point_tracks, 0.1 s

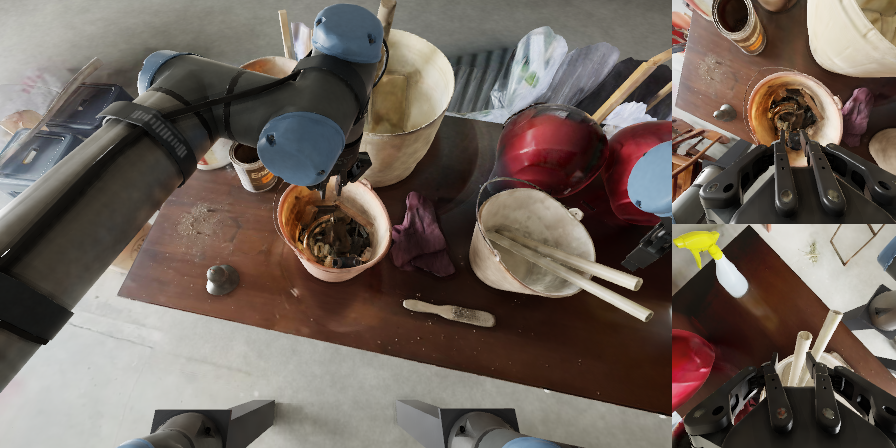R 549 59 564, 14 60 79, -81 53 -25, 46. L -11 -65 604, -8 44 89, 96 -20 19, 26. Camera 790, 0 -43 -90
0: (688.8, 215.6, 0.469)
1: (649.0, 246.5, 0.572)
2: (628.5, 266.6, 0.556)
10: (335.2, 149.9, 0.496)
11: (341.5, 188.1, 0.608)
12: (318.8, 192.5, 0.599)

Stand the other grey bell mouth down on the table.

0: (688.5, 215.6, 0.470)
1: (649.0, 246.6, 0.573)
2: (628.4, 266.7, 0.556)
10: (343.3, 187.8, 0.565)
11: (344.6, 217.4, 0.675)
12: (323.8, 218.6, 0.667)
